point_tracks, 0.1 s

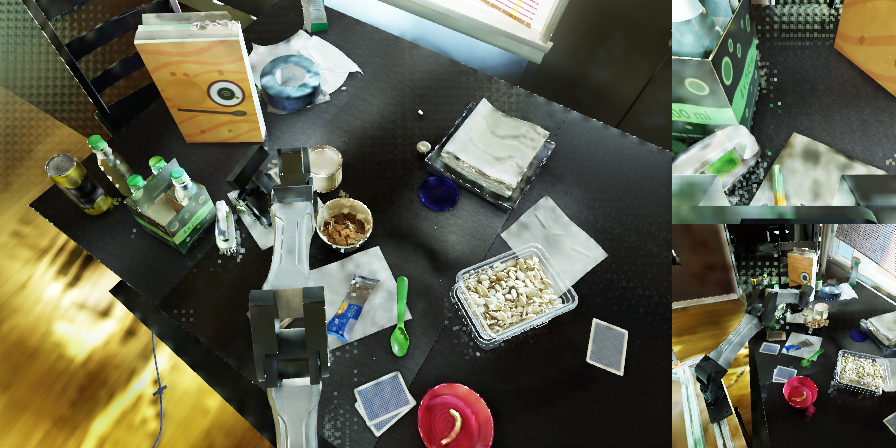R -172 -26 926, -72 -6 69, 47 -77 43, 27. Camera 805, -1 -49 -87
0: (292.3, 214.5, 0.843)
1: (249.9, 220.4, 0.916)
2: (261.9, 203.8, 0.936)

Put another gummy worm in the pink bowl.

0: (292.1, 214.5, 0.844)
1: (249.6, 220.6, 0.916)
2: (261.8, 203.7, 0.937)
